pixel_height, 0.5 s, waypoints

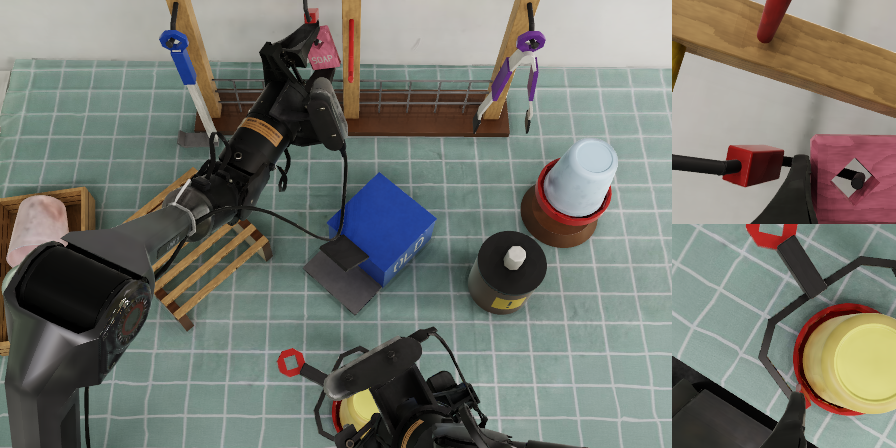R 40 728 119, -21 92 34, 87 1 50, 76. L -36 708 557, 45 6 89, 26 94 -20, 61. Camera 862, -2 91 41, 100 2 0

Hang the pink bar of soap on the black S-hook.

R388413135500500500501 L314057145508498501488
